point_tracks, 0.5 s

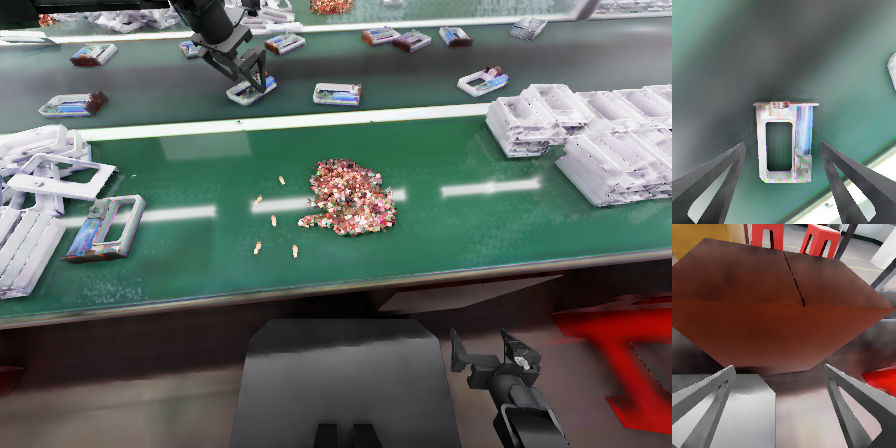R 309 240 462, 10 -49 87, 99 -5 -14, 99. L -191 -309 459, 16 29 94, 82 49 -29, 84. Base. Camera 265, 0 -50 -87
0: (513.2, 401.9, 0.358)
1: (449.3, 334.2, 0.470)
2: (509.0, 335.3, 0.454)
10: (206.1, 11.7, 0.346)
11: (264.6, 87.8, 0.444)
12: (230.5, 73.6, 0.474)
base: (0.000, 0.000, 0.000)

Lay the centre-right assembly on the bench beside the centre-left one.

0: (513.2, 401.9, 0.358)
1: (449.3, 334.2, 0.470)
2: (509.0, 335.2, 0.454)
10: (209.6, 20.0, 0.354)
11: (265.8, 93.5, 0.452)
12: (231.7, 78.6, 0.482)
